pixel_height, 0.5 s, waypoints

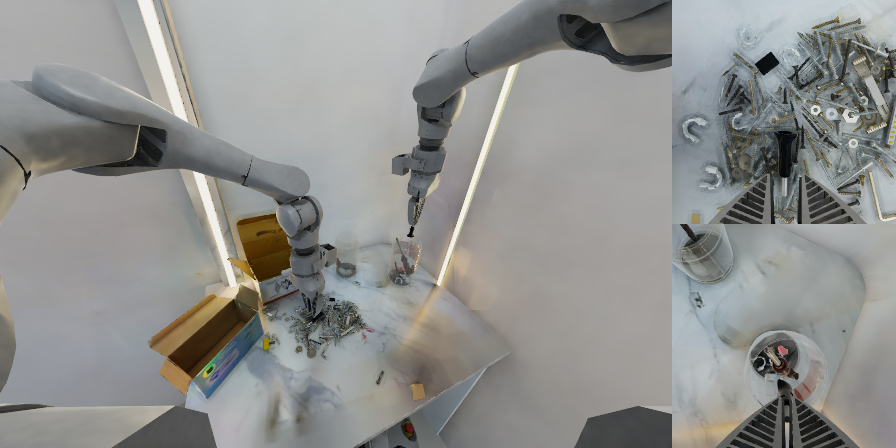R 253 330 582, 6 99 13, 70 -13 70, 4. L -71 544 407, 2 100 2, 73 0 -69, 19. Base. Camera 603, 0 51 86, 100 0 0

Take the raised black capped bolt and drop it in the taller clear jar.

R413221273500501500496 L312312055498500502499 B500500500
